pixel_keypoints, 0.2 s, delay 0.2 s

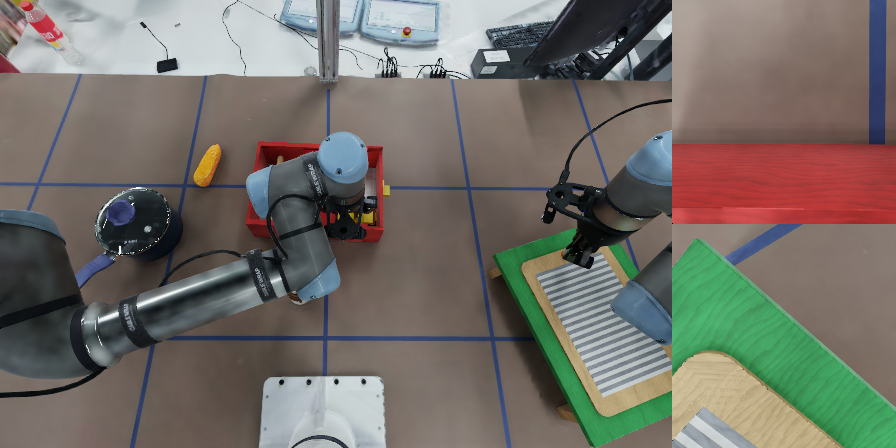R 495 60 662, 21 47 86, 51 -80 32, 20. L 26 -29 778, 5 23 97, -100 -3 6, 43. Camera 788, 1 -36 -93

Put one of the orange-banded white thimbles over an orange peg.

R764504500733549504736537495 L512462502506484500515485504
